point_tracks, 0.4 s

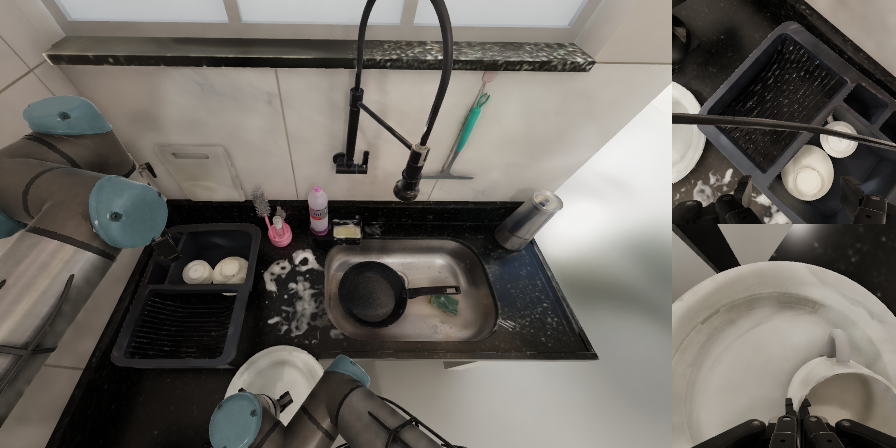R -161 481 637, -2 58 82, -82 45 -34, 4. L -379 53 571, -6 64 77, -67 -59 44, 75. Camera 866, 1 -57 -82
0: (262.2, 416.0, 0.539)
1: (276.7, 410.5, 0.641)
2: (268.0, 417.3, 0.632)
10: (140.8, 211.5, 0.479)
11: (161.7, 234.5, 0.592)
12: (177.5, 260.8, 0.550)

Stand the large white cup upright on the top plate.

0: (262.3, 416.3, 0.541)
1: (276.1, 411.5, 0.642)
2: (268.9, 417.1, 0.635)
10: (140.8, 211.5, 0.479)
11: (161.7, 234.5, 0.592)
12: (177.5, 260.9, 0.550)
